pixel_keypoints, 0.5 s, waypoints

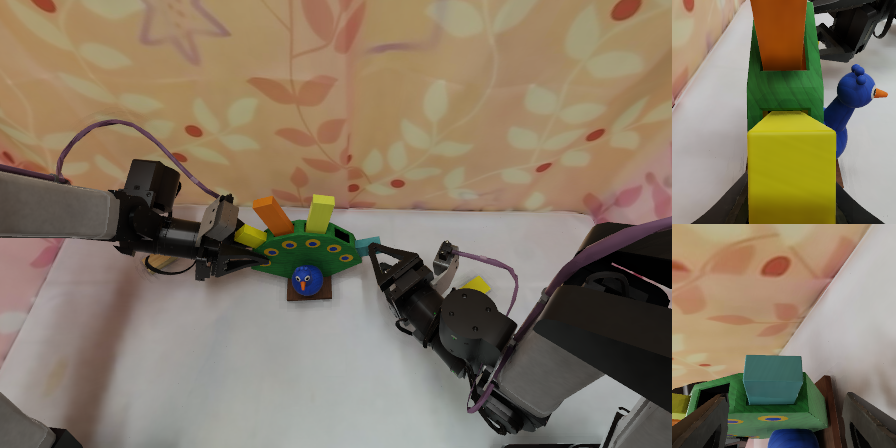R 69 57 536, -52 -58 63, 31 56 77, 58. L -119 42 546, 94 18 28, 2 80 -60, 27. Camera 574, 0 -52 -86

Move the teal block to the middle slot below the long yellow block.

R587628509530523502541561509 L345521500425548515426532485
